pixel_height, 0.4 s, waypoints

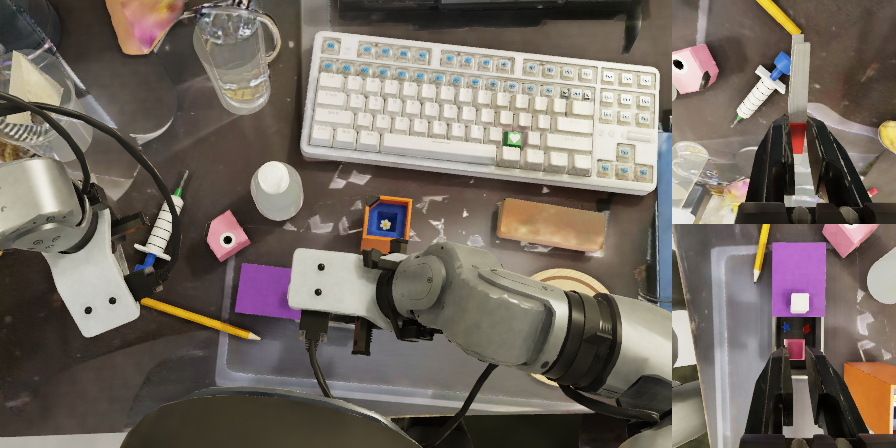R 4 678 86, -47 88 5, 10 -1 99, 13. L -210 658 141, 0 100 7, -93 3 -37, 12. Camera 729, 0 97 23, 100 0 0

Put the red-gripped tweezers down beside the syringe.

R338301051500499500487 L076247041499499501488
